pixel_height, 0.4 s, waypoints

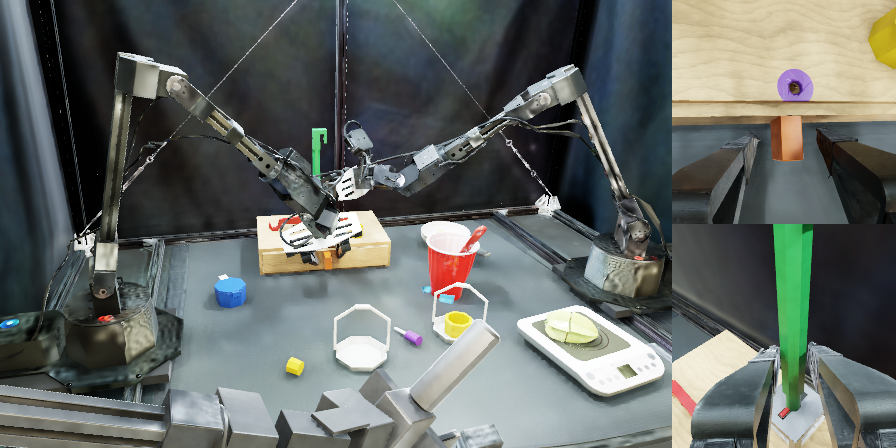R -33 377 1127, -80 18 57, 58 1 82, 16. L -13 480 959, 9 74 67, 96 -25 15, 35. Camera 525, 0 39 92, 100 -1 0

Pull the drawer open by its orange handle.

R320175170501500500487 L327258045500500500501
